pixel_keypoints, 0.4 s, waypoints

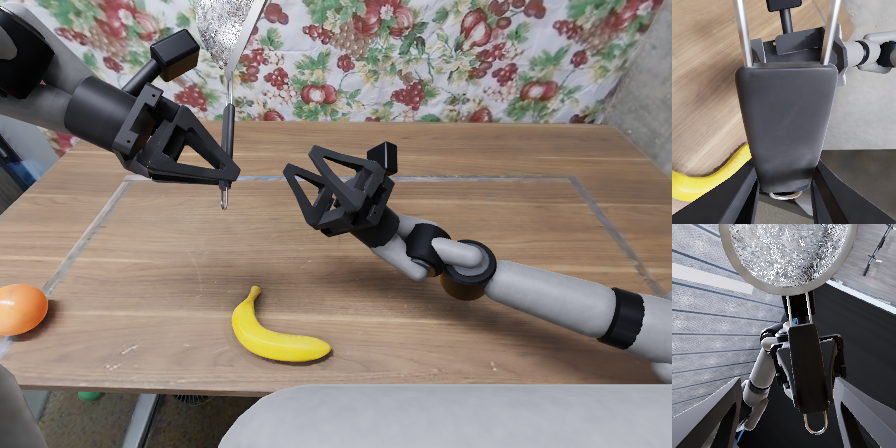R -36 -67 383, -72 -57 -39, -57 17 80, 59. L -118 -54 354, 82 40 40, 45 -4 -89, 30. Base. Camera 486, -1 -69 -72

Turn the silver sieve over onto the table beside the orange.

R560526533517429535478457538 L253339621352453639353446592 B500500499
